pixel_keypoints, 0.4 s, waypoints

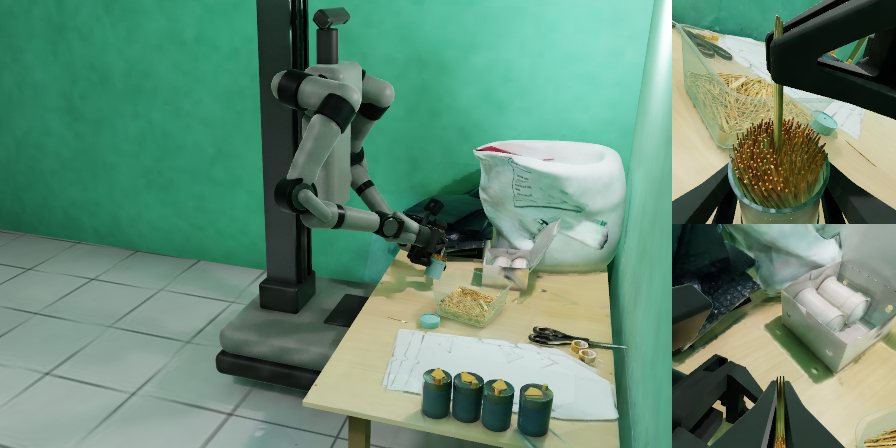R 308 54 1931, 73 21 65, 59 27 -76, 5. L 289 118 1948, 25 38 -89, -88 -29 -37, 48. Base. Camera 848, 0 -94 -34

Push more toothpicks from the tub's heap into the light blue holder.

R578522501603532499607535503 L585536500591557501608565499 B500500500
